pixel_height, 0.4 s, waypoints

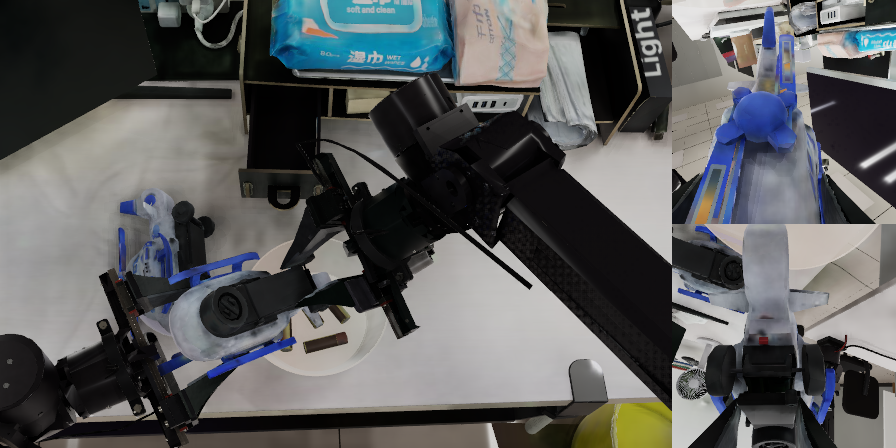R -2 642 267, -69 70 -18, 43 20 -88, 32. L -72 674 240, 89 1 46, -45 -18 87, 71. Camera 849, 4 89 45, 100 -5 0

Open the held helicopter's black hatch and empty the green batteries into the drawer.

R297282225521511455468 L221321177501500500459
